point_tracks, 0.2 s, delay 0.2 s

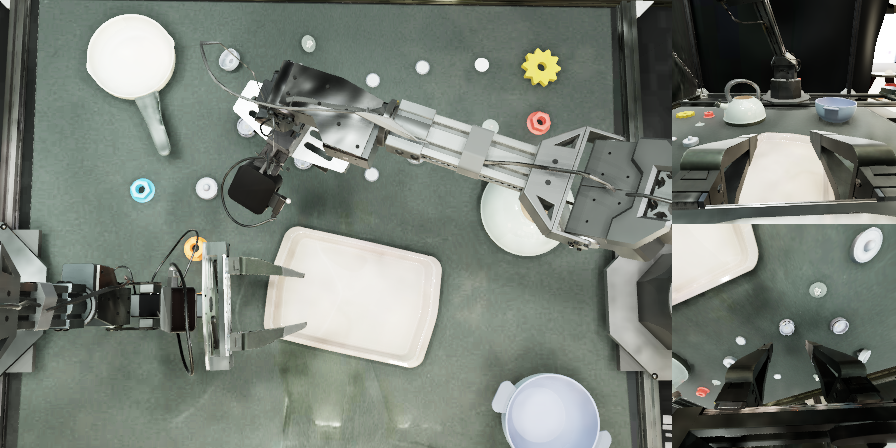R -40 -106 826, 0 11 99, -86 -51 6, 47. L -48 91 754, 100 -2 -5, 1 99 -11, 51. Camera 856, 3 -11 -99
0: (300.7, 117.7, 0.707)
1: (327.5, 156.3, 0.824)
2: (284.0, 130.7, 0.828)
10: (197.5, 300.9, 0.760)
11: (296.2, 329.9, 0.750)
12: (296.1, 270.4, 0.758)

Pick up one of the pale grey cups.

0: (297.8, 122.1, 0.707)
1: (322.6, 159.6, 0.826)
2: (279.1, 134.4, 0.828)
10: (197.5, 301.0, 0.760)
11: (296.2, 329.9, 0.750)
12: (296.0, 270.4, 0.758)
